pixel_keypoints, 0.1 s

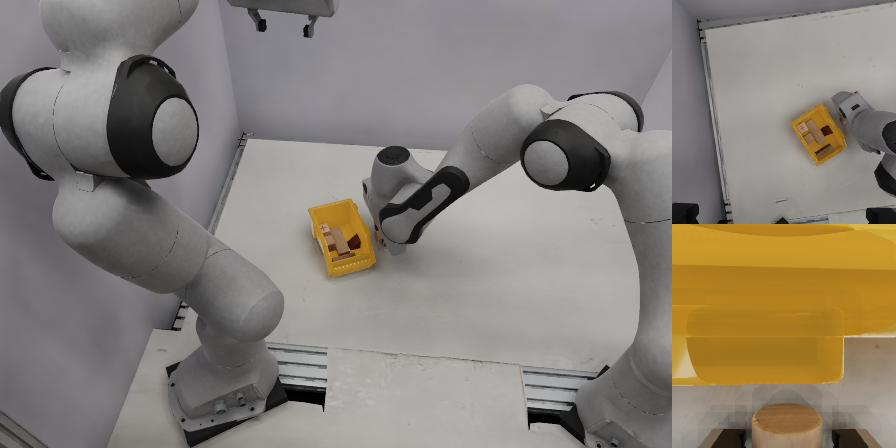R 120 26 1286, -1 62 79, -32 -75 58, 39. L -94 -360 907, 1 67 74, 97 19 -18, 78. Camera 993, 0 -67 -74

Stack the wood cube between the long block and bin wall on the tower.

R553448465552508469545485466 L443121500
